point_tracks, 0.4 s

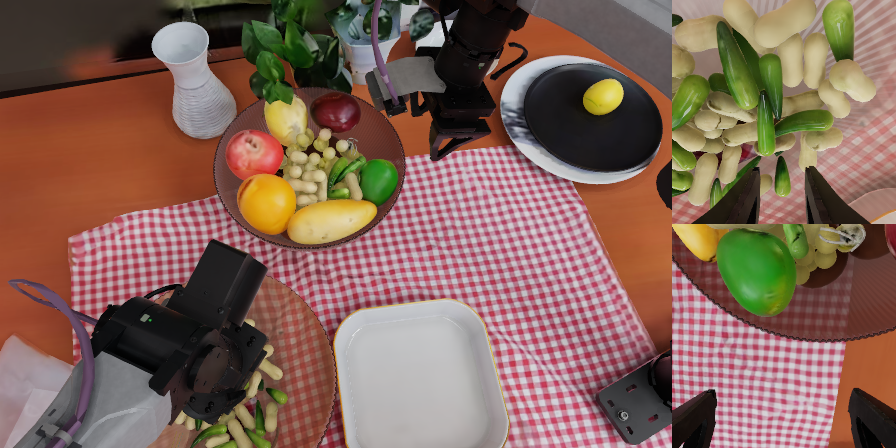R 118 -119 645, -21 54 82, -23 -84 50, 69. L -120 174 605, 5 34 94, 51 -82 27, 23. Camera 698, 0 -42 -91
0: (468.2, 53.3, 0.547)
1: (440.4, 157.2, 0.623)
2: (418.0, 105.0, 0.667)
10: (206.6, 361.6, 0.492)
11: (245.5, 353.8, 0.611)
12: (225.0, 386.0, 0.599)

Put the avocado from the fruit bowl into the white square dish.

0: (435.4, 59.8, 0.524)
1: (402.3, 168.1, 0.594)
2: (384.0, 114.5, 0.641)
10: (206.5, 361.1, 0.491)
11: (245.3, 354.0, 0.610)
12: (225.5, 385.1, 0.598)
